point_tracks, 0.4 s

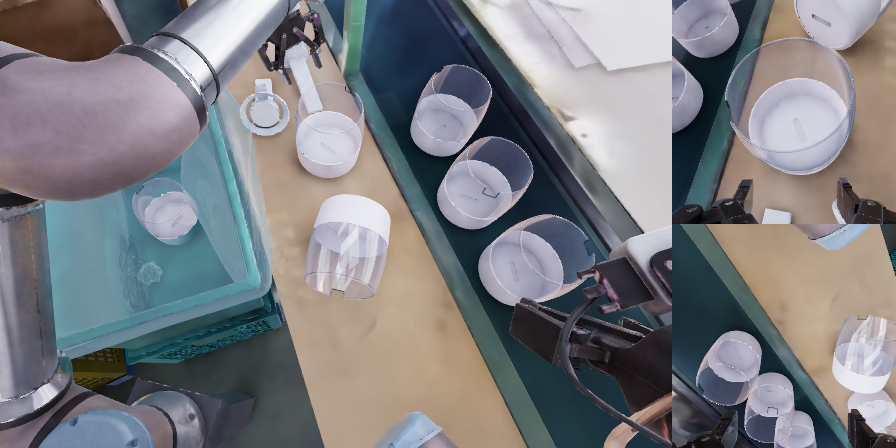R 221 89 332, 6 -6 100, -98 -20 4, 88. L -72 -327 758, 29 61 74, -85 52 -9, 70. Camera 740, 6 -41 -91
0: (690.3, 382.9, 0.212)
1: (627.5, 329.7, 0.329)
2: (513.0, 305.7, 0.334)
10: (280.3, 14.7, 0.670)
11: (285.0, 82.8, 0.754)
12: (320.6, 63.1, 0.762)

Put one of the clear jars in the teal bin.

10: (278.9, 10.9, 0.629)
11: (284.5, 84.3, 0.710)
12: (321.5, 62.6, 0.722)
